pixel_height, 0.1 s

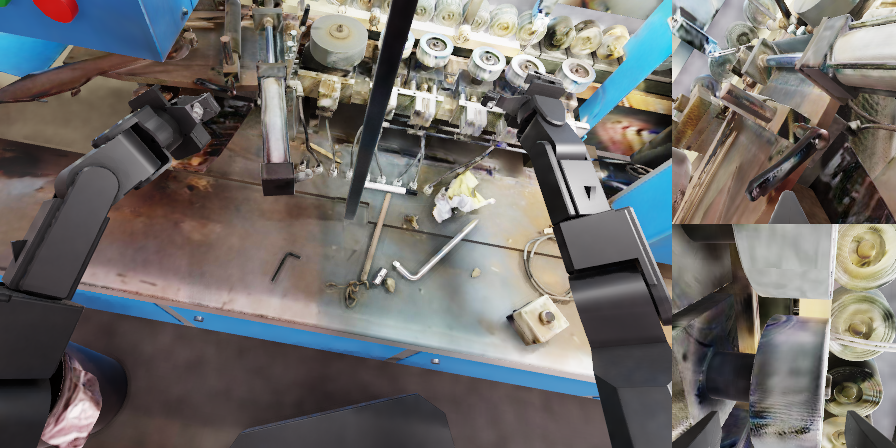R 459 518 609, 16 21 96, 4 -98 20, 56. L -176 446 436, 34 26 90, 53 74 -41, 0. Camera 766, 8 89 44, 100 -9 0

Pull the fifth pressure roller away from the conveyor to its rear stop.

R527085250500500500501 L200099320
